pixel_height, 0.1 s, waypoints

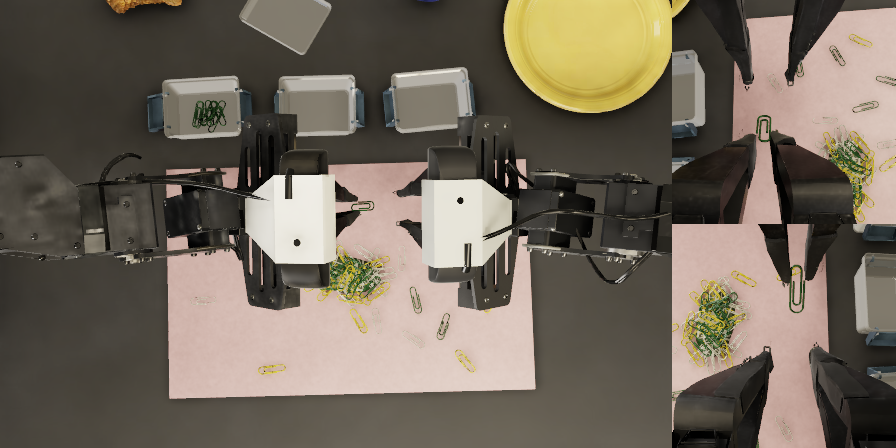R 52 711 61, -67 74 10, -1 -14 99, 22. L -1 699 61, 72 69 10, 1 13 -99, 7. Camera 862, -2 100 7, 100 2 0

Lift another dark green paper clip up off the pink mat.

R454218106498495465501 L269164143493480510497
